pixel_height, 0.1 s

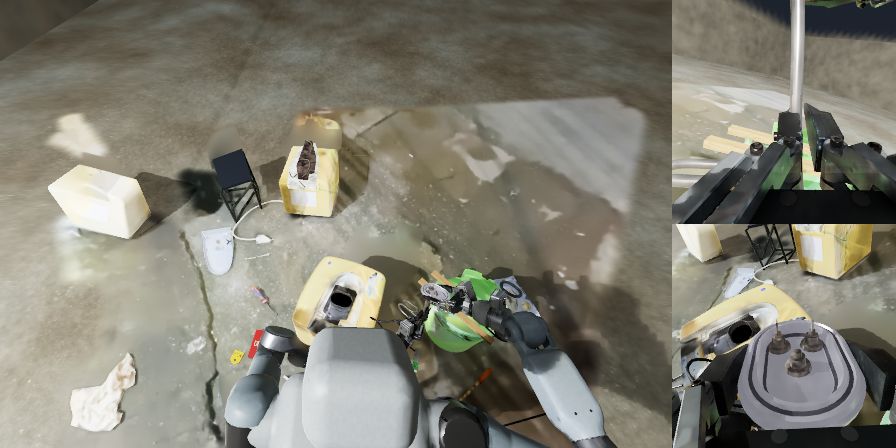R 327 960 458, -63 48 61, 75 19 63, 74. L 335 1056 433, 70 -18 69, 65 -26 -72, 6. Camera 1475, 0 79 62, 100 1 0

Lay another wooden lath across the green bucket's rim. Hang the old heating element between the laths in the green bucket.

R432291515500500500459 L428309420500500500528
